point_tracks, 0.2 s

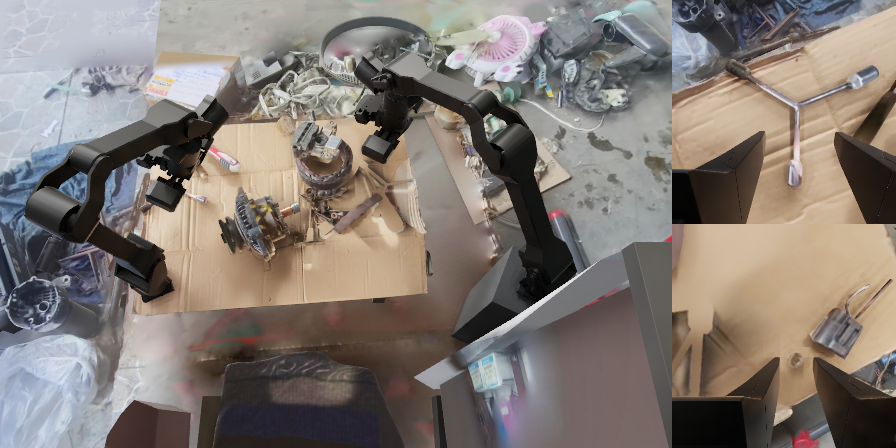R 127 -190 1132, 1 39 92, 51 -79 34, 24. L -340 -94 1046, -36 29 89, 33 -85 42, 50. Camera 990, -1 -39 -92
0: (395.7, 111.9, 1.022)
1: (385.9, 150.0, 1.125)
2: (394.7, 136.1, 1.140)
10: (183.3, 157.5, 0.940)
11: (186.3, 167.7, 1.061)
12: (171.2, 193.8, 1.032)

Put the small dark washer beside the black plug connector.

0: (396.3, 108.3, 1.011)
1: (386.2, 147.7, 1.113)
2: (395.8, 132.7, 1.129)
10: (183.3, 157.5, 0.940)
11: (186.2, 167.6, 1.061)
12: (171.1, 193.9, 1.032)
